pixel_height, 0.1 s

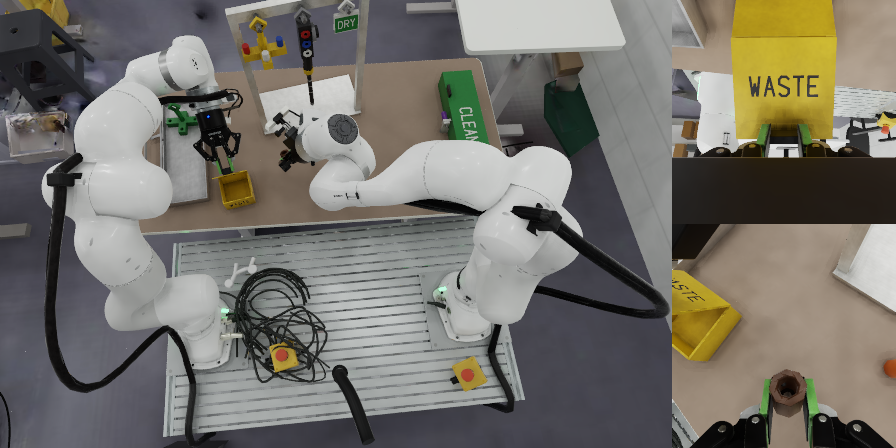R -152 992 571, -48 83 28, 61 8 79, 28. L -328 987 536, 20 62 -76, 97 0 26, 28. Camera 1127, -1 94 34, 100 1 0

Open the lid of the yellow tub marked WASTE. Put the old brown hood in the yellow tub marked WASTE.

R280163135501510496472 L226168142500500500472
